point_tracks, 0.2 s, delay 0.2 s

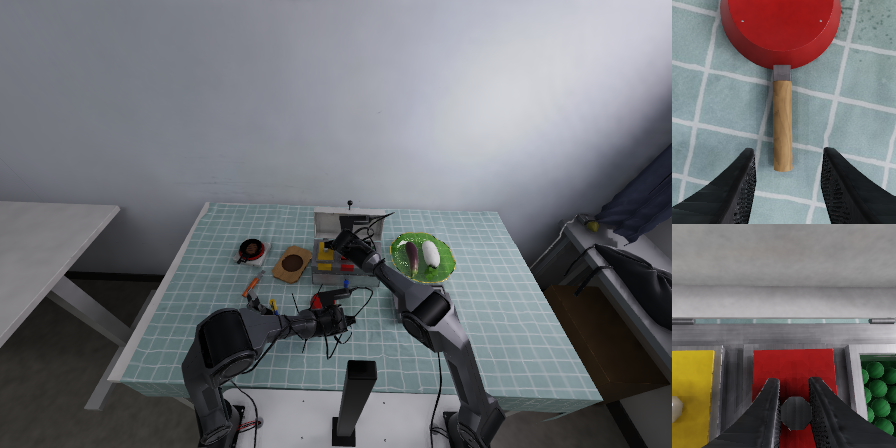R 42 73 914, 8 11 99, 100 -1 -8, 16. L -21 313 832, -7 40 91, 98 -14 13, 36. Camera 865, 2 -70 -71
0: (347.1, 244.0, 0.795)
1: (343.1, 245.4, 0.915)
2: (353.6, 245.4, 0.912)
10: (331.2, 322.5, 0.723)
11: (338.1, 323.6, 0.836)
12: (320.2, 327.0, 0.829)

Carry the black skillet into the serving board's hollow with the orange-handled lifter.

0: (345.8, 245.5, 0.805)
1: (344.1, 246.9, 0.924)
2: (350.2, 246.8, 0.923)
10: (314.7, 318.3, 0.680)
11: (330.0, 314.0, 0.795)
12: (311.3, 316.5, 0.797)
